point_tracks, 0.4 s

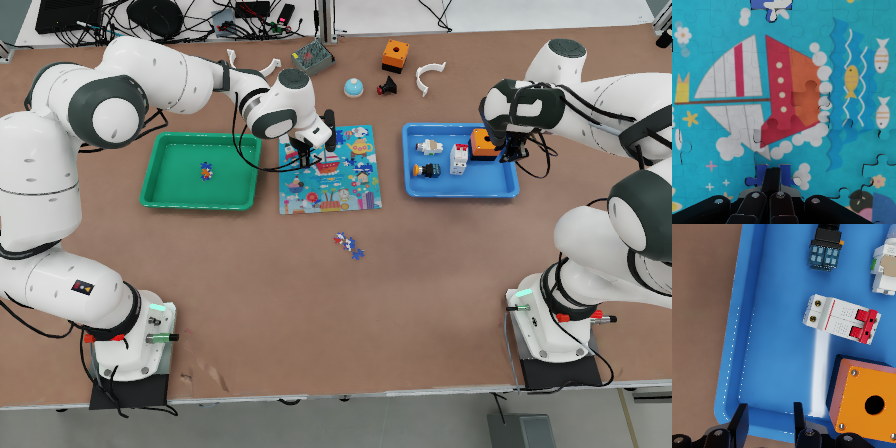R 445 -189 1092, 1 41 91, -18 -90 41, 36. L -92 -188 1247, 1 42 91, 6 91 -42, 1. Camera 1076, -1 -41 -91
0: (519.8, 125.3, 0.983)
1: (505.5, 162.2, 1.081)
2: (498.3, 145.0, 1.104)
10: (302.6, 139.0, 1.138)
11: (306.0, 165.7, 1.243)
12: (305.8, 159.9, 1.252)

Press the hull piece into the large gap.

0: (519.9, 125.2, 0.983)
1: (505.6, 162.3, 1.081)
2: (498.3, 145.0, 1.104)
10: (289.6, 132.4, 1.106)
11: (295.5, 160.8, 1.210)
12: (293.2, 153.9, 1.220)
